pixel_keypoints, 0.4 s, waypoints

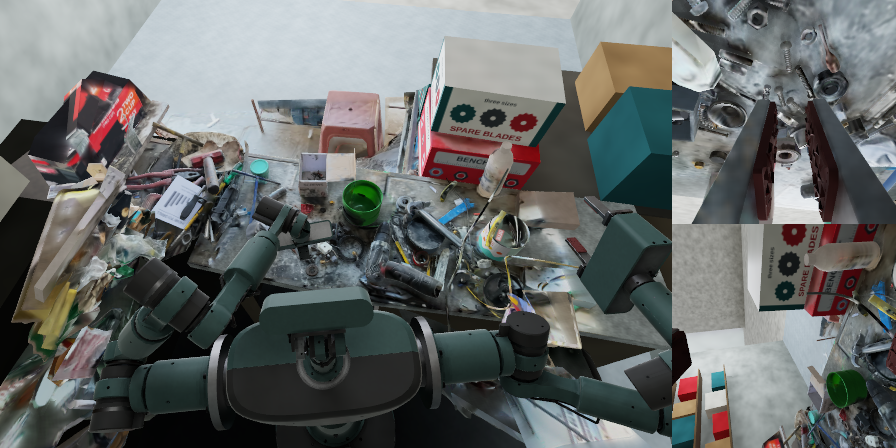R 448 -1 684, -7 -62 78, 5 78 63, 86. L -95 48 1043, -7 16 98, -98 19 -10, 11. Camera 983, -2 -51 -86

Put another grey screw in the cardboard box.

R789570500 L466517505463525505471523504
